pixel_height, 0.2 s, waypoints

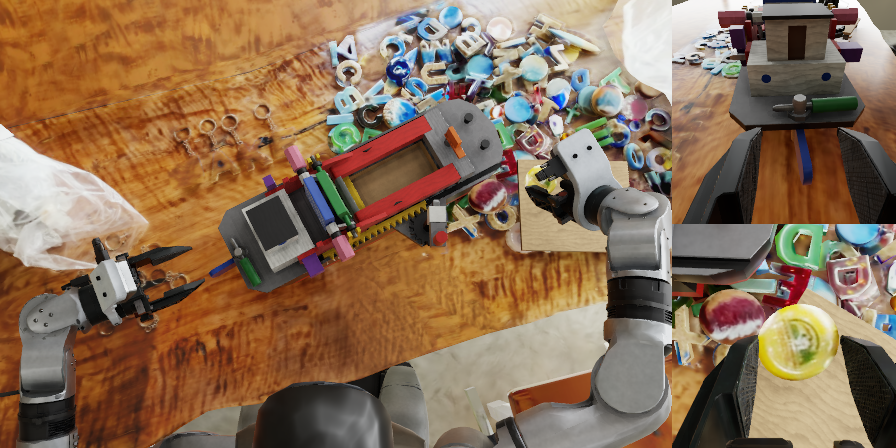R 283 766 236, -29 80 52, 87 0 50, 44. L -184 741 116, 89 21 41, 41 2 -91, 40. Camera 846, 0 97 23, 100 0 0

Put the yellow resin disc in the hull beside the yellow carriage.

R543181094500502499456 L190267106500500500500
